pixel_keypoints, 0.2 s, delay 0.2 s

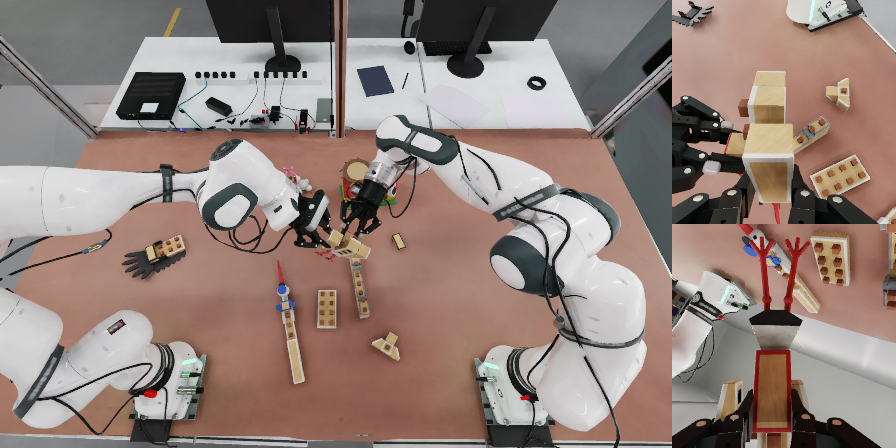R 35 37 839, -49 87 -9, 84 50 22, 32. L -21 40 781, 55 53 65, -41 85 -34, 32. Camera 1046, -1 -44 -90

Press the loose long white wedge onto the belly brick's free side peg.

R532467497509518502515523494 L465485501492525509495515495
